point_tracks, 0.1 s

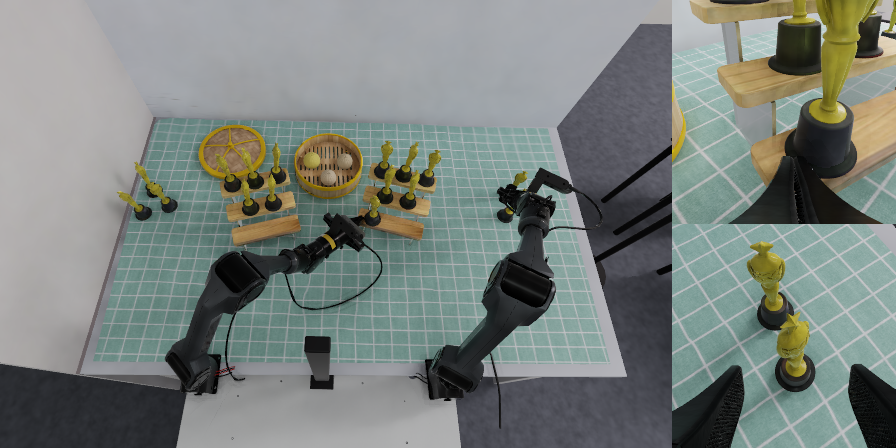R 522 -69 1031, 36 -16 92, 83 50 -24, 62. L 69 -11 1078, 68 -47 56, 70 64 -31, 0. Camera 1022, 2 -46 -89
0: (526.6, 204.3, 0.921)
1: (507.8, 192.4, 1.041)
2: (535.8, 206.5, 1.021)
10: (331.4, 240.6, 1.011)
11: (362.0, 222.5, 1.075)
12: (357.1, 218.1, 1.081)

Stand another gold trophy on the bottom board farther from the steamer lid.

0: (524.0, 203.1, 0.958)
1: (506.0, 191.7, 1.078)
2: (533.2, 205.5, 1.058)
10: (329.7, 244.9, 1.026)
11: (358.9, 228.6, 1.097)
12: (354.1, 224.3, 1.103)
